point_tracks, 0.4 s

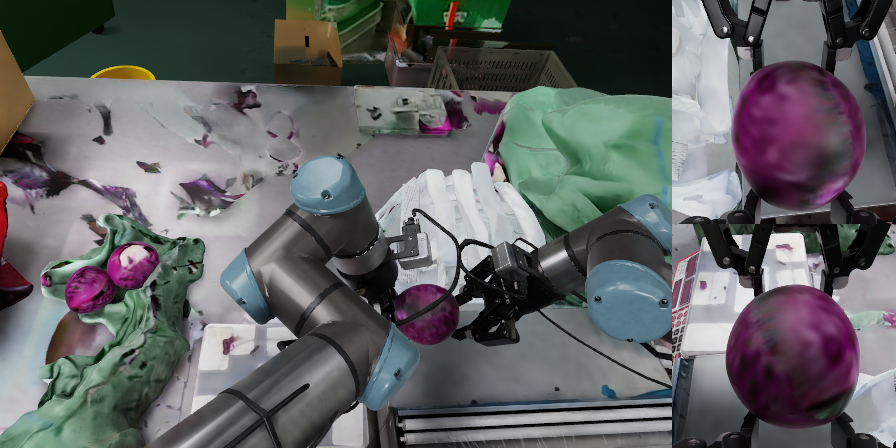R 194 152 733, -59 49 63, 4 -77 64, 53. L 89 142 726, 33 61 72, -3 77 -64, 52. Camera 902, 8 -63 -77
0: (520.6, 288.0, 0.657)
1: (460.1, 339.4, 0.710)
2: (454.1, 298.6, 0.756)
10: (371.7, 273.2, 0.639)
11: (393.2, 334.1, 0.703)
12: (391.1, 293.7, 0.749)

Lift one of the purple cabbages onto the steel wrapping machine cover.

0: (622.6, 304.5, 0.655)
1: (549.7, 348.5, 0.714)
2: (544.5, 308.5, 0.760)
10: (482.2, 271.9, 0.655)
11: (491.1, 335.4, 0.714)
12: (489.6, 296.3, 0.760)
